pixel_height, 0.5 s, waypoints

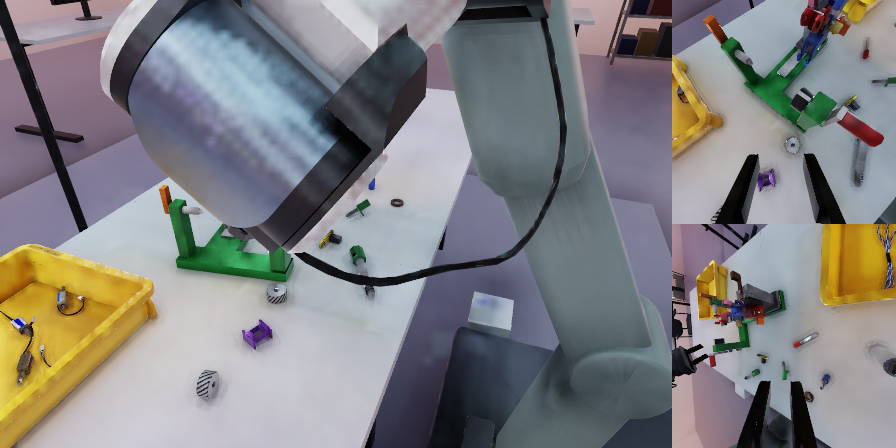R 19 331 1019, -44 79 -42, 31 58 75, 17. L -120 384 580, -32 81 48, 88 6 47, 44. Camera 538, 0 54 84, 100 1 0

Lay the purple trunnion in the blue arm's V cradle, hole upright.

R345106207500500500499 L269329054521468505501
